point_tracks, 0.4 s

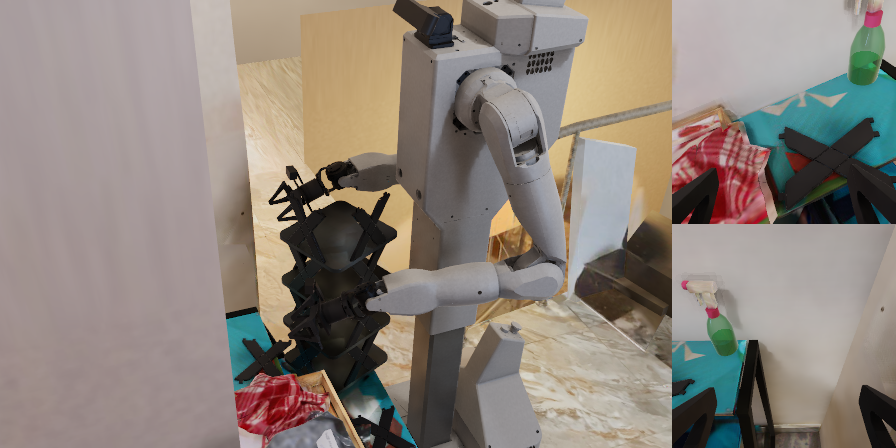R -173 -42 2139, -88 48 -6, -33 -51 79, 89. L -107 261 1864, -91 36 21, 5 -41 91, 80. Camera 1443, 0 -83 -56
0: (312.8, 190.1, 2.146)
1: (282.0, 219.0, 2.096)
2: (271.9, 200.5, 2.182)
10: (336.7, 310.1, 1.839)
11: (296.0, 315.7, 1.909)
12: (292.1, 336.7, 1.818)

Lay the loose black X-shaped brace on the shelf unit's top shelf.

10: (315.9, 323.6, 1.854)
11: (285.6, 329.3, 1.950)
12: (269.3, 343.6, 1.860)
